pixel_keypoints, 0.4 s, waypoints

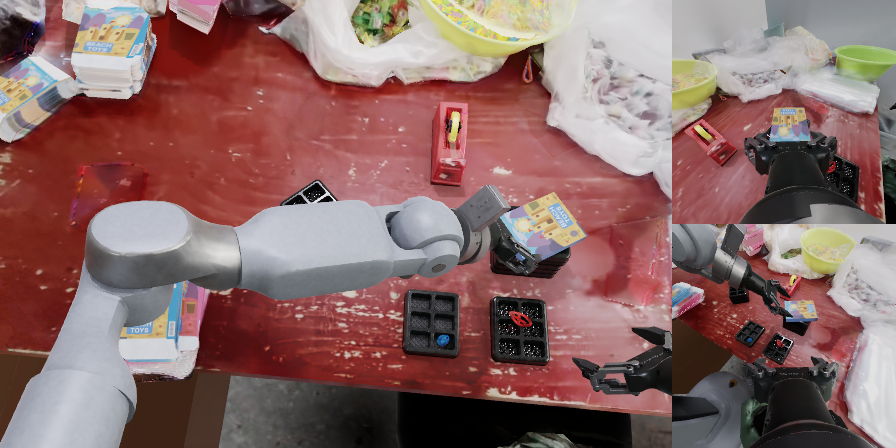R 381 171 858, -24 -11 96, 91 -37 19, 101. L 311 11 991, 68 -3 74, 46 80 -39, 101. Camera 1010, 0 -44 -90

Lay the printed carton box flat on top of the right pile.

R829721500728705499799651500 L633508421696555424650456430
